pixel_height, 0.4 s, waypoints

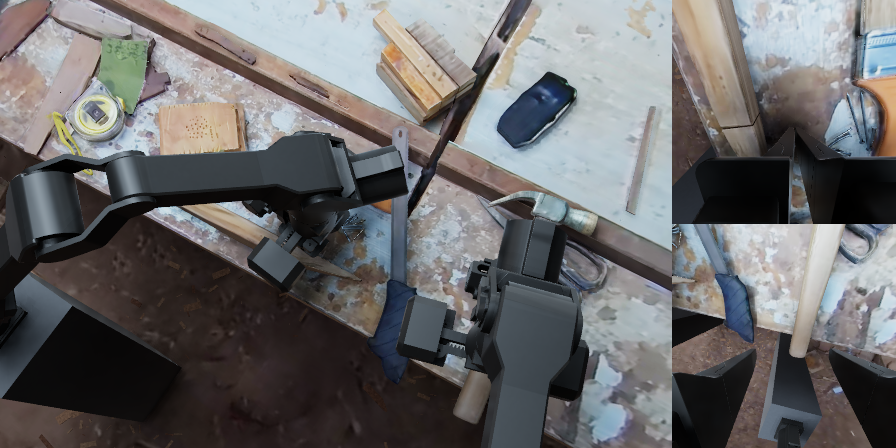R 156 908 103, -1 100 1, 96 1 -26, 68. L -26 1027 273, 0 100 0, 61 1 79, 0. Camera 1040, 0 96 27, 100 0 0

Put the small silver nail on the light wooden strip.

R479356132499499499501 L307227055500499500500
